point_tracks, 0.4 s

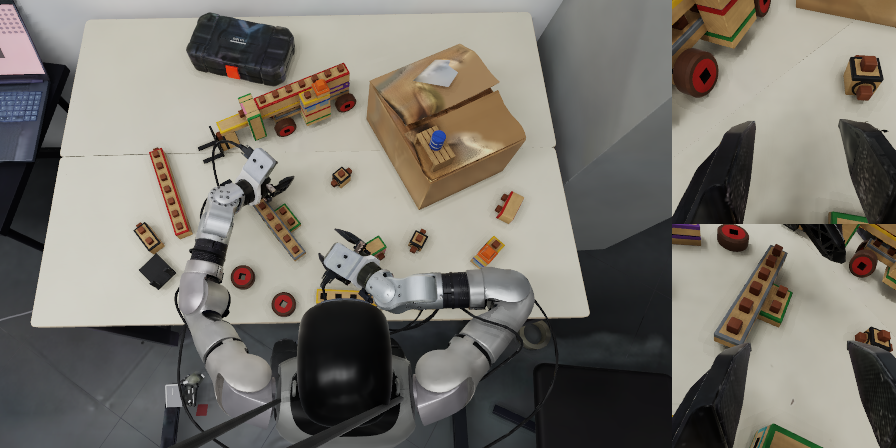R -10 41 946, -63 -47 62, 55 -83 -7, 55. L -117 -114 1033, 61 -43 66, 71 66 -23, 47. Camera 1034, -1 -32 -95
0: (371.7, 276.9, 0.871)
1: (320.6, 260.2, 0.948)
2: (341.5, 228.9, 0.943)
10: (241.2, 193.0, 0.954)
11: (293.0, 181.4, 1.026)
12: (271.7, 161.8, 1.041)

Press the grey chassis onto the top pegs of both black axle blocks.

0: (340.5, 275.2, 0.886)
1: (298.0, 258.4, 0.974)
2: (325.2, 233.4, 0.981)
10: (241.3, 193.1, 0.954)
11: (293.4, 181.7, 1.026)
12: (271.6, 161.6, 1.041)
